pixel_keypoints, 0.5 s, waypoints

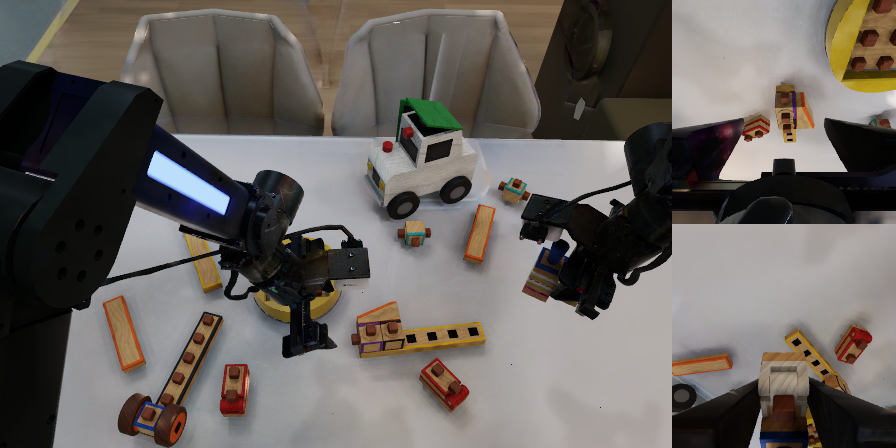R 284 76 623, -22 52 83, -53 65 -55, 31. L -11 123 673, 49 55 68, -5 -76 65, 83. Camera 702, 0 -64 -76

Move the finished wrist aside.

R794519500729581487724598514 L484584555522590552533690555
